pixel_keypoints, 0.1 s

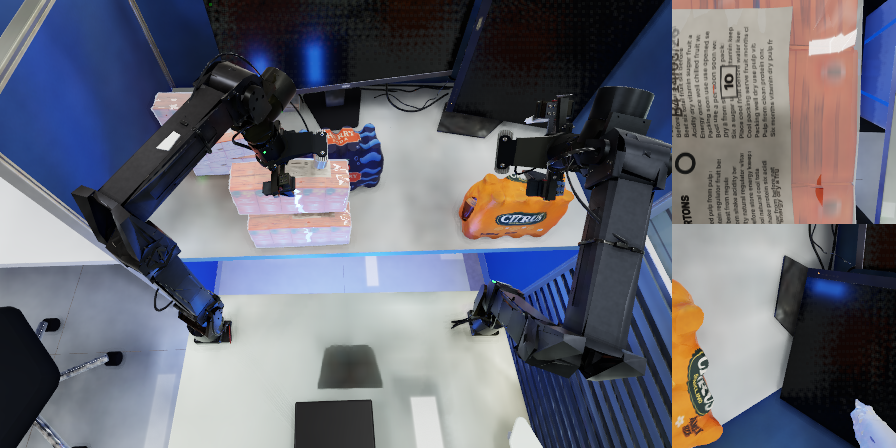R 365 -143 670, -3 -27 96, -3 -96 -28, 88. L -93 -93 732, 26 43 86, 6 89 -46, 69. Camera 828, 1 -47 -88

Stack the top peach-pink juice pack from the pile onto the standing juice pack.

R737394500691428500698341500 L429381498458459498458417490
